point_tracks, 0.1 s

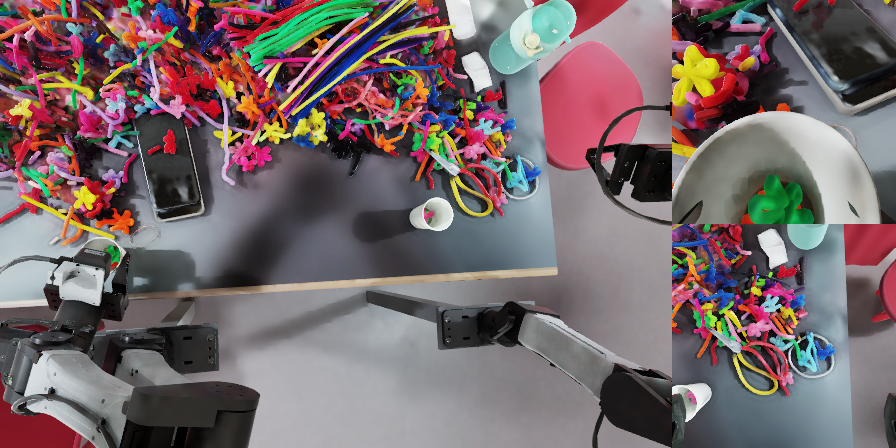R 398 -94 645, -23 -43 87, 97 -4 24, 98. L -361 52 736, 4 -76 65, 96 22 19, 55. Camera 854, 23 -7 -97
0: (705.8, 186.4, 0.540)
1: (589.3, 155.5, 0.631)
2: (660.1, 155.2, 0.659)
10: (75.3, 325.9, 0.658)
11: (130.7, 261.8, 0.743)
12: (80.6, 252.2, 0.729)

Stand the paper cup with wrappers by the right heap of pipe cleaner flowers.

10: (69.1, 325.1, 0.637)
11: (129.5, 261.0, 0.722)
12: (80.7, 249.0, 0.709)
